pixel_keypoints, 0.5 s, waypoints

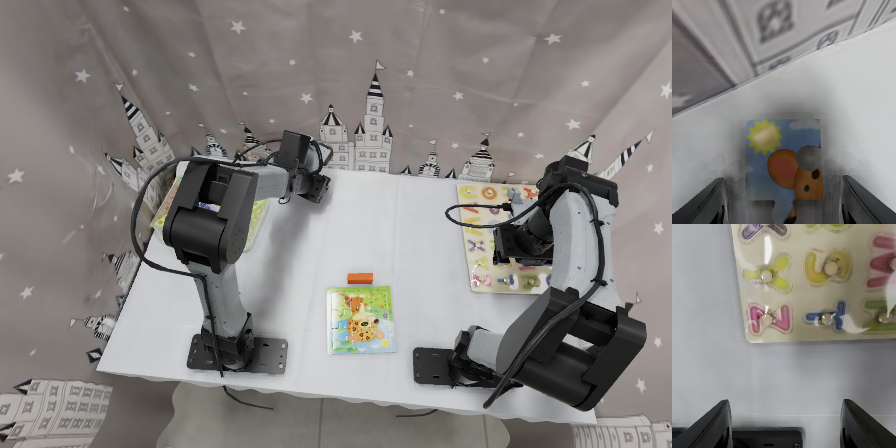R 344 71 747, 0 47 88, 100 5 -3, 54. L -52 -104 968, 30 -6 95, 86 45 -24, 55. Camera 827, 0 -47 -88

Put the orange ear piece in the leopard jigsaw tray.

R702512500653552500694555500 L462440511493452510468433510
